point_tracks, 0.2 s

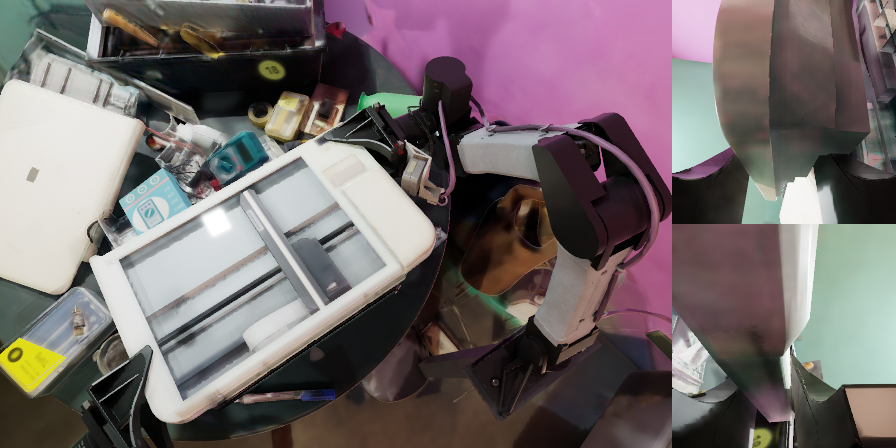R -3 -129 689, -91 40 -14, -8 -50 -86, 22. L -235 179 559, 69 -68 25, 11 44 89, 43. Camera 764, 1 -33 -94
0: (400.5, 116.5, 0.706)
1: (335.2, 151.9, 0.707)
2: (333.0, 134.5, 0.671)
10: (77.6, 436.1, 0.529)
11: (166.4, 365.4, 0.587)
12: (142.9, 358.2, 0.530)

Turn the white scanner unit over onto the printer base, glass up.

0: (402.6, 121.8, 0.713)
1: (335.1, 148.3, 0.710)
2: (334.6, 141.4, 0.691)
10: (87.7, 438.4, 0.552)
11: (160.1, 362.2, 0.598)
12: (154.1, 360.5, 0.580)
